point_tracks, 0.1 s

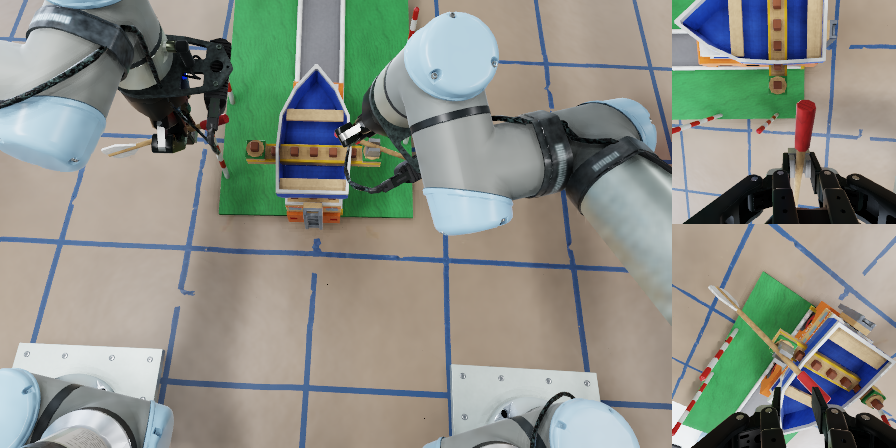R 47 -141 744, -18 2 98, -85 50 -16, 33. L -211 -131 712, -1 26 97, -2 97 -26, 23. Camera 900, 1 -39 -92
0: (391.5, 107.8, 0.626)
1: (383.5, 119.3, 0.748)
2: (352.9, 136.3, 0.740)
10: (157.6, 86.7, 0.596)
11: (184.4, 144.8, 0.707)
12: (187.4, 117.0, 0.717)

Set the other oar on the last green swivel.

0: (394.6, 107.8, 0.626)
1: (382.8, 117.7, 0.748)
2: (353.2, 136.7, 0.738)
10: (178.3, 92.3, 0.602)
11: (202.4, 141.8, 0.715)
12: (203.7, 128.8, 0.721)
